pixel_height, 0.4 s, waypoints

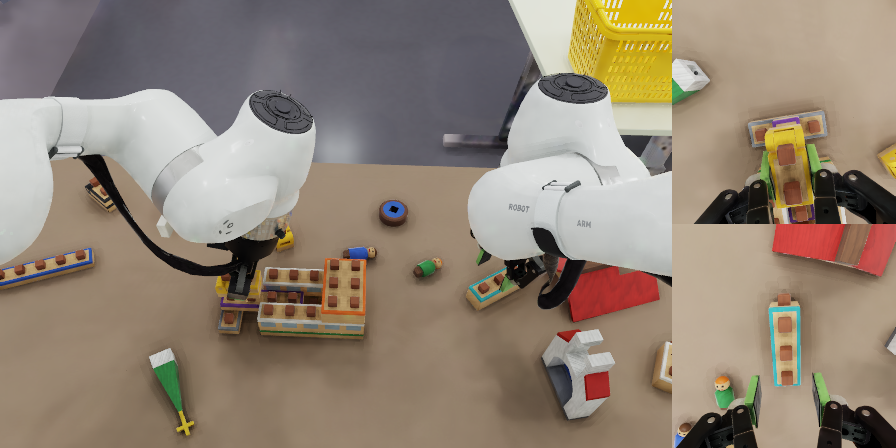R 244 704 471, -1 100 0, 49 0 -87, 51. L -144 702 447, -26 97 1, 5 1 100, 32. Camera 778, 0 78 62, 100 0 0

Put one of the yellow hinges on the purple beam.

R496270074500500500501 L240284072500500500468
